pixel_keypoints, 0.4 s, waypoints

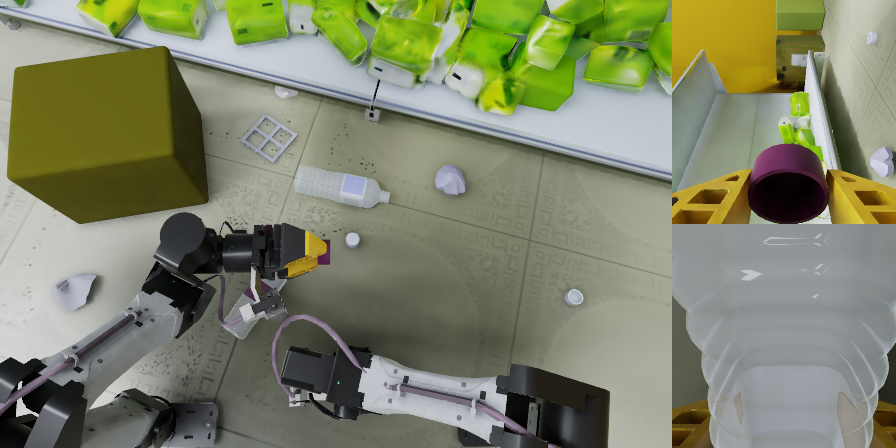R 29 281 822, 3 33 94, -8 -94 33, 47. L -26 42 673, 100 -1 0, 0 35 94, 35. Camera 893, 0 -34 -94

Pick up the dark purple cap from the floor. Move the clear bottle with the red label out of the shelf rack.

R515734499516754503514715494 L400544500483549491481536509
